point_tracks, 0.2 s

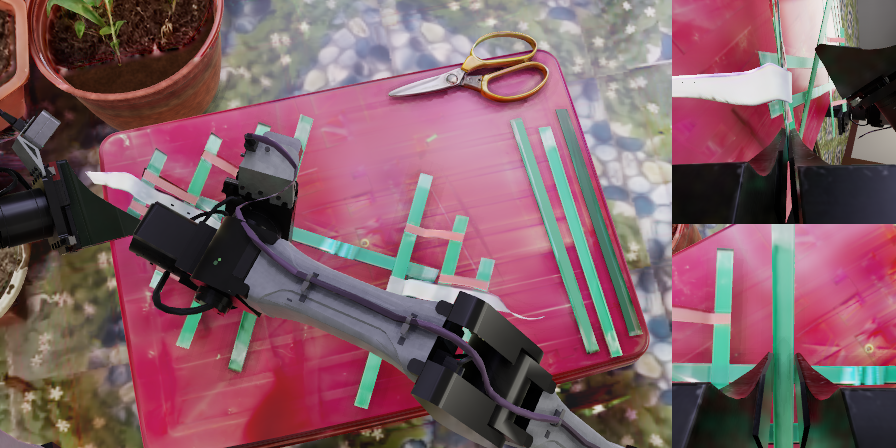R -69 -20 997, 25 -57 78, 96 27 -11, 16. L -239 -1 976, 85 -25 46, 45 -10 -89, 2. Camera 1036, 0 -28 -96
0: (243.9, 269.0, 0.903)
1: (263.9, 203.5, 0.999)
2: (292.7, 211.7, 0.995)
10: (26.3, 250.2, 0.921)
11: (133.7, 222.2, 0.966)
12: (129.3, 224.1, 0.986)

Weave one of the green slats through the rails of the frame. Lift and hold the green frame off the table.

0: (245.1, 269.1, 0.905)
1: (271.9, 205.7, 1.000)
2: (287.8, 210.2, 0.997)
10: (26.3, 250.2, 0.921)
11: (133.5, 222.3, 0.967)
12: (129.5, 224.1, 0.985)
